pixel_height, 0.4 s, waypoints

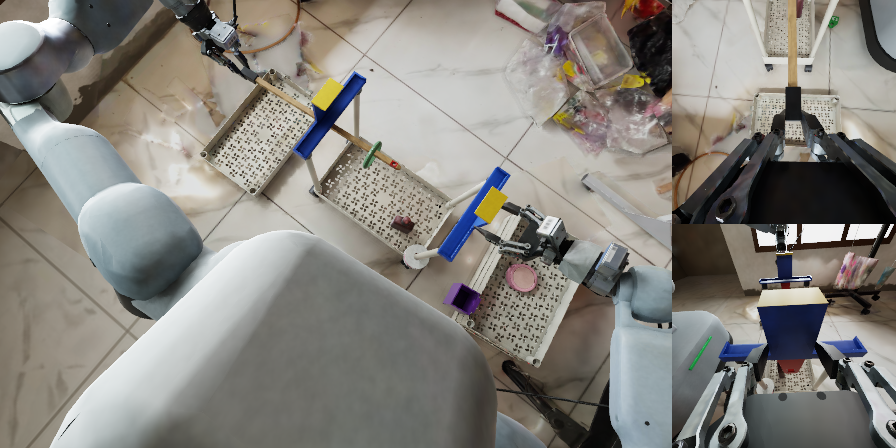R 310 775 143, -72 44 53, 59 0 81, 64. L -222 871 519, 46 84 -30, -56 0 -83, 20. Camera 1181, 0 99 16, 100 0 0

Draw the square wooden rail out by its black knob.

R487216406500500500464 L224063308511497517493
